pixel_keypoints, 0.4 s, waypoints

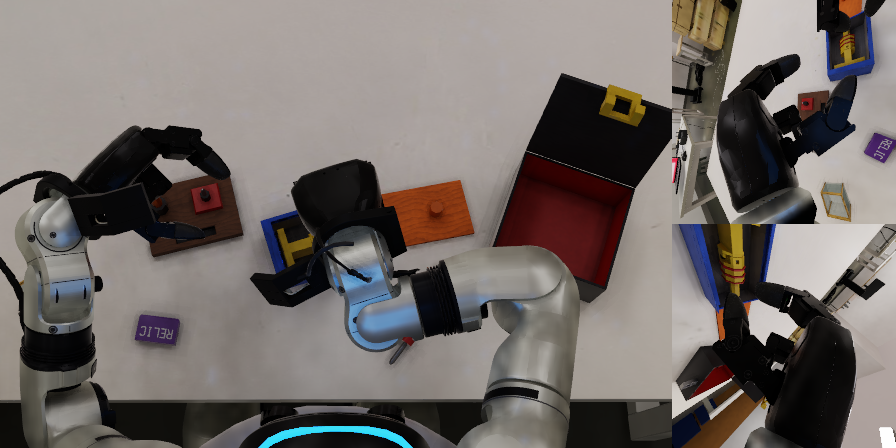R -5 11 842, 11 31 94, -47 -82 33, 19, tips 5 72 130, 4 99 126, -40 44 61. L -131 -23 777, 83 39 40, -32 92 -24, 54, tips -6 -54 133, -7 -117 135, -41 -42 56. Camera 874, -1 -34 -94

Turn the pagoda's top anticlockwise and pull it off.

R481452516489533515477494512t500500500i500499500 L258389496360512495384418492
